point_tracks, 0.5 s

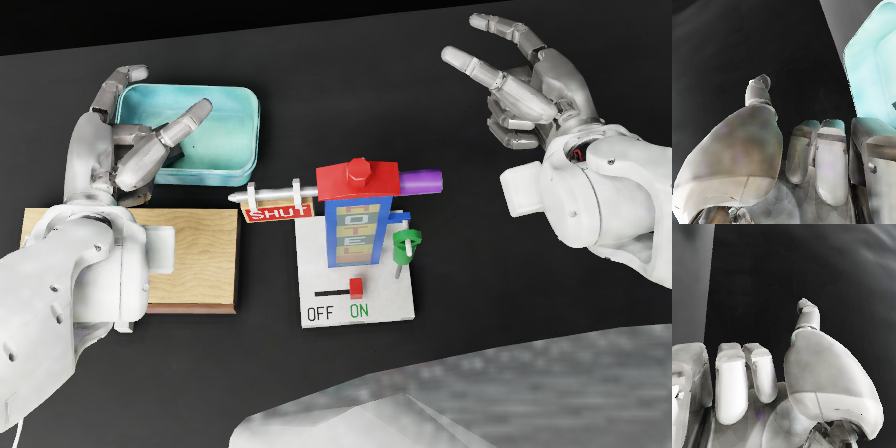R 128 -176 782, -92 -36 17, -34 48 -80, 95, tips -62 -45 198, -63 -160 196, -24 -79 96, -4 -83 91, 16 -88 80. L -167 -127 789, 71 -56 43, -69 -41 60, 95, tips -57 43 199, -60 155 197, -25 76 99, -5 79 94, 14 82 84. Camera 871, 0 -31 -95
0: (570.8, 93.5, 0.761)
1: (470.2, 39.1, 0.828)
2: (446.6, 72.8, 0.735)
3: (-0.062, -0.045, 0.198)
4: (-0.063, -0.160, 0.196)
5: (-0.024, -0.079, 0.096)
6: (-0.004, -0.083, 0.091)
7: (0.016, -0.088, 0.080)
10: (79.7, 162.8, 0.737)
11: (147.7, 86.3, 0.823)
12: (209.6, 120.7, 0.754)
13: (-0.057, 0.043, 0.199)
14: (-0.060, 0.155, 0.197)
15: (-0.025, 0.076, 0.099)
16: (-0.005, 0.079, 0.094)
17: (0.014, 0.082, 0.084)

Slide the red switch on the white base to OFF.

10: (86.9, 230.7, 0.710)
11: (169.6, 165.1, 0.808)
12: (226.2, 235.9, 0.755)
